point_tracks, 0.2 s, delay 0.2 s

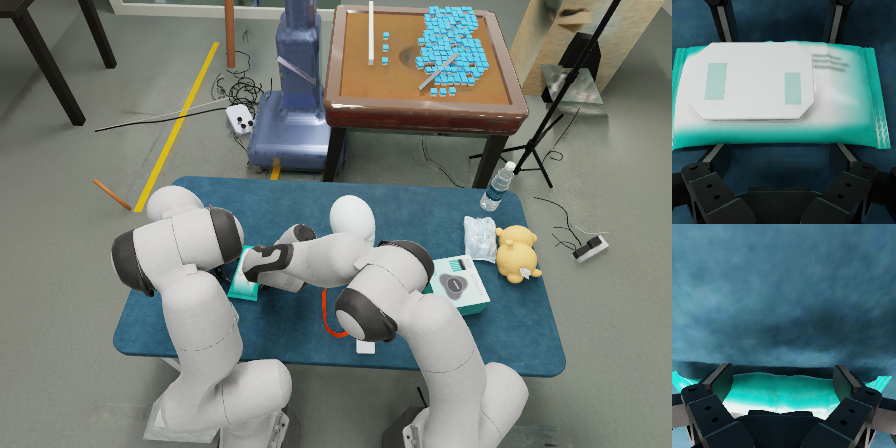R -240 170 1274, -48 44 76, -15 82 -56, 85. L -346 157 1285, 45 56 69, -16 82 -56, 85. Camera 1169, 1 -56 -83
0: (277.6, 261.7, 1.182)
1: (268.6, 260.9, 1.303)
2: (260.7, 288.7, 1.245)
10: (210.3, 252.4, 1.202)
11: (229.5, 284.3, 1.256)
12: (239.0, 257.0, 1.314)

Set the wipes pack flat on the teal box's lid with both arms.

0: (276.7, 254.5, 1.152)
1: (267.5, 254.4, 1.273)
2: (259.3, 282.5, 1.214)
10: (212.3, 245.9, 1.167)
11: (232.3, 279.0, 1.220)
12: (241.8, 251.4, 1.279)
